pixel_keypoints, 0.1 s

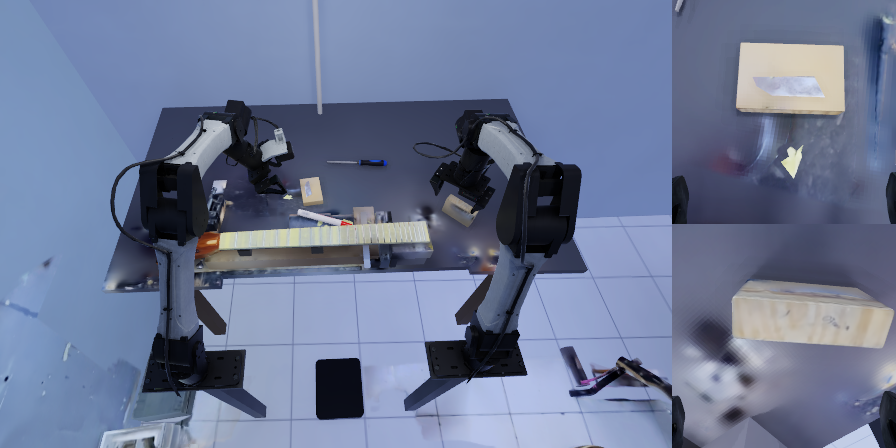R 310 -63 927, 1 54 84, 81 49 -32, 97. L -154 -130 978, 55 35 76, 22 81 -54, 98. Camera 838, 0 -55 -84

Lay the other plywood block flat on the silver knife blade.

R641412517603445511646481506 L411397500447456498441404502
